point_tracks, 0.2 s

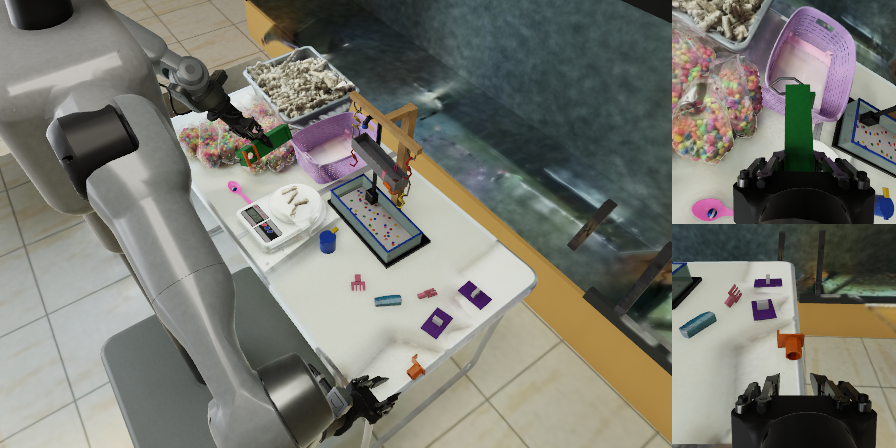R 123 360 1037, 65 -1 76, 60 62 -51, 40. L -197 -223 1337, 57 44 69, 72 14 -68, 32. Camera 1059, 0 -63 -77
0: (358.3, 403.6, 0.946)
1: (382.8, 376.7, 1.052)
2: (400.8, 398.2, 1.022)
10: (236.5, 120.3, 1.254)
11: (272.5, 145.7, 1.319)
12: (261.2, 145.2, 1.354)

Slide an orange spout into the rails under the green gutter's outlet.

0: (358.8, 403.7, 0.945)
1: (383.5, 377.0, 1.051)
2: (401.4, 398.6, 1.021)
10: (245.4, 131.6, 1.221)
11: (278.9, 157.1, 1.294)
12: (274.4, 157.0, 1.308)
